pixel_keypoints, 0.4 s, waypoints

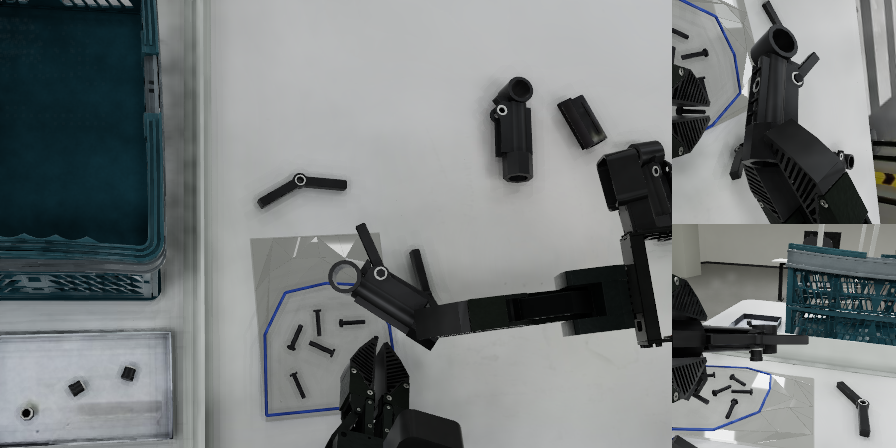R 83 89 791, -99 13 9, 11 15 98, 30. L 37 127 835, 6 -61 79, 94 30 15, 7. Camera 846, 24 -27 -93

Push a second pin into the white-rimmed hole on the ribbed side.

R727623500592648519593649482 L471874495530716460510701463
